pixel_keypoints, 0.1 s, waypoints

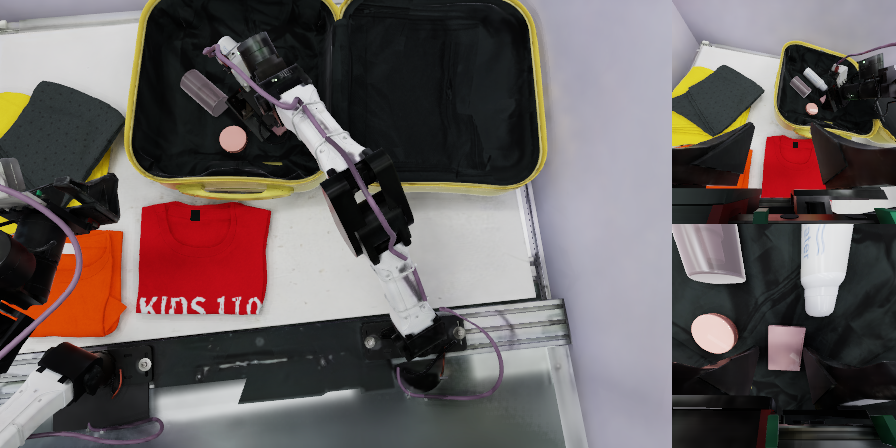R -132 -225 912, -34 -16 93, 71 -69 14, 69. L -385 -64 657, -2 -89 46, 97 -13 -21, 91. Camera 885, 0 -20 -98

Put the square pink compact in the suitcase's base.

R451334499422361499453319498 L226546500
